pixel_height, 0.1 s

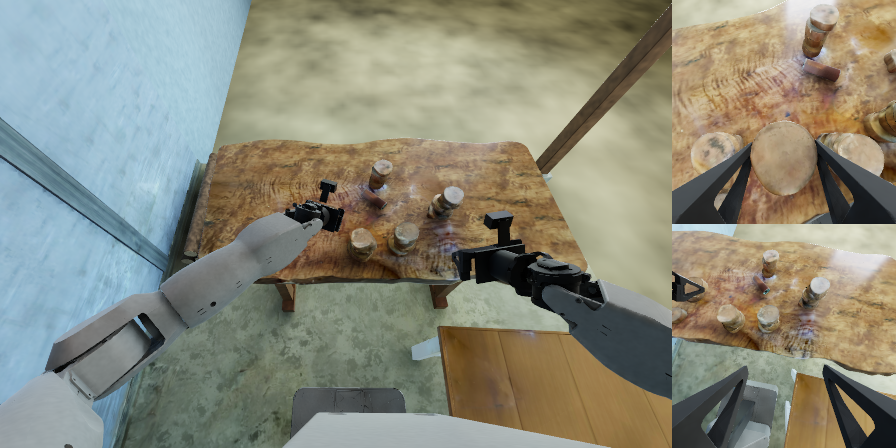R 318 570 274, -10 76 64, 99 -1 17, 89. L -24 717 480, 23 77 59, 93 -1 -36, 71. Head 0 58. Camera 849, 0 85 53, 100 0 0

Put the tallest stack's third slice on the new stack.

R474254277500500500500 L316211129501500501460
